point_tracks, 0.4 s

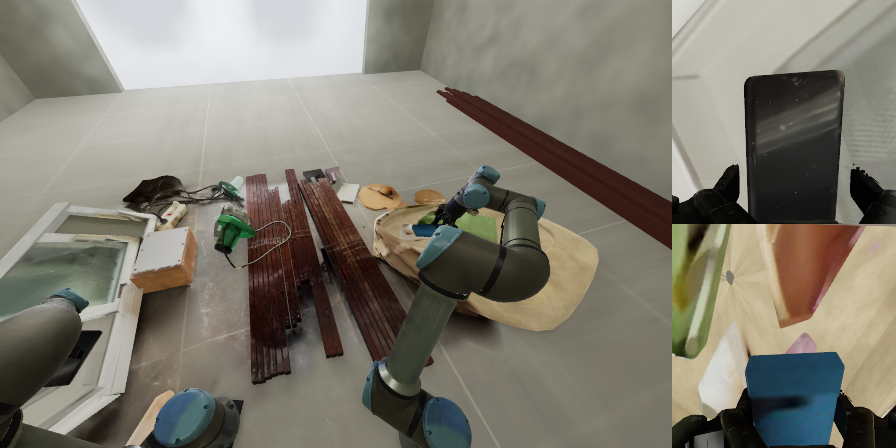R 430 27 1096, -35 66 66, 2 71 -70, 63. L -866 422 817, 0 59 81, -100 0 0, 88. Camera 979, 0 -70 -71
0: (453.5, 210.9, 1.016)
1: (432.5, 223.4, 1.125)
2: (438.2, 237.4, 1.066)
10: (31.3, 347.5, 0.720)
11: (50.9, 354.7, 0.817)
12: (84.2, 354.7, 0.817)

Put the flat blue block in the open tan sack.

0: (454.0, 225.4, 1.077)
1: (435.4, 239.1, 1.172)
2: (438.1, 246.3, 1.141)
10: (37.7, 350.0, 0.735)
11: (56.1, 356.8, 0.832)
12: (88.8, 356.8, 0.832)
